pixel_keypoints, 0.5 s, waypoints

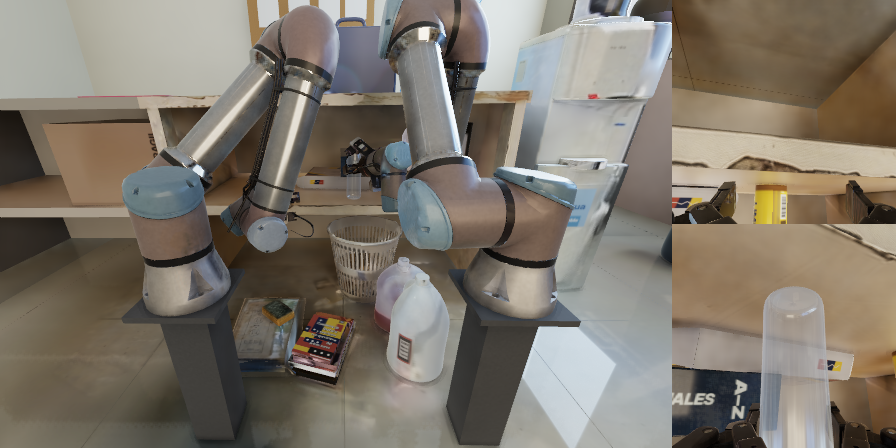R 64 -199 1062, -37 -4 93, -92 16 -36, 54. L -207 -74 988, -22 7 97, -97 11 -23, 87. Camera 333, -1 -92 -38

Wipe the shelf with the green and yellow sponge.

R532408494521415488513416502 L441460500423470499457466501
